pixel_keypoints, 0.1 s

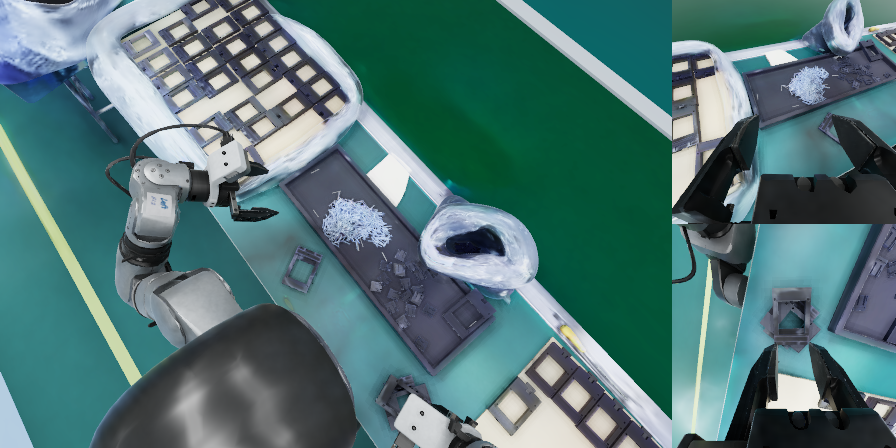R 138 304 524, -22 16 96, 56 -79 26, 33. L -119 -56 587, 79 1 61, 28 88 -38, 80. Camera 663, 0 -31 -95

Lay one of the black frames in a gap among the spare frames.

R636850500579819499598768501 L361442501438490506427416502
